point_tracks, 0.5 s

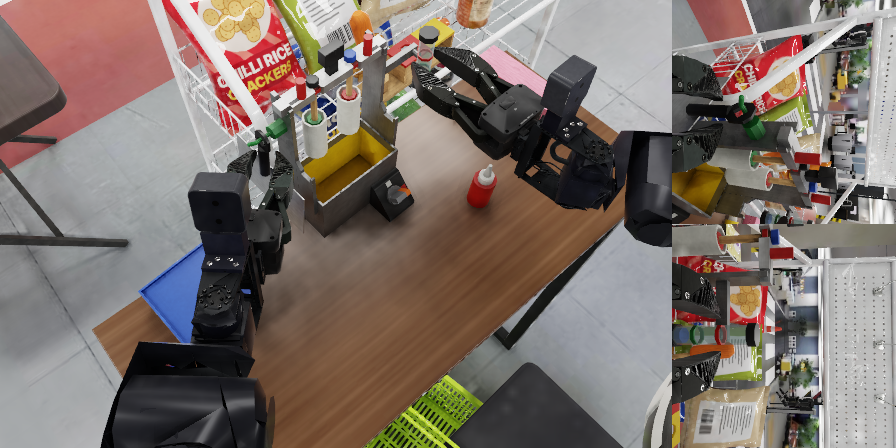R 122 -219 764, -66 -65 37, 75 -59 31, 37. L -88 -82 710, 6 -71 70, 100 6 -4, 26. Camera 774, -1 -49 -87
0: (495.7, 112.5, 0.720)
1: (412.0, 71.4, 0.755)
2: (441.5, 50.5, 0.773)
10: (248.4, 227.2, 0.626)
11: (283.2, 159.4, 0.709)
12: (246.8, 157.6, 0.711)

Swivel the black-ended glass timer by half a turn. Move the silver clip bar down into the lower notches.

0: (495.7, 112.6, 0.719)
1: (411.6, 71.8, 0.755)
2: (441.9, 50.4, 0.773)
10: (243.7, 241.5, 0.572)
11: (284.9, 171.4, 0.660)
12: (245.1, 167.6, 0.661)
